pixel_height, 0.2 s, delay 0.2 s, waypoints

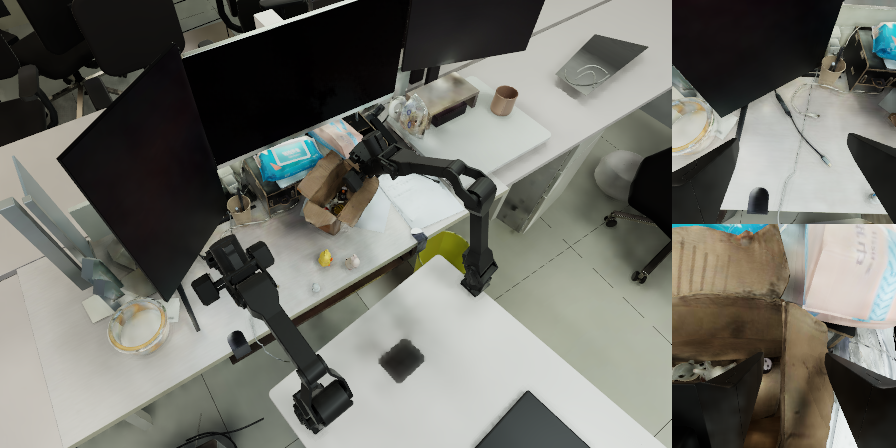R 66 1092 991, -48 69 54, 65 -13 75, 48. L -263 930 527, -45 66 60, 80 -2 61, 85. Camera 1230, 0 82 57, 100 0 0

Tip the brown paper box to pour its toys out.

R355169132500500501501 L227267300
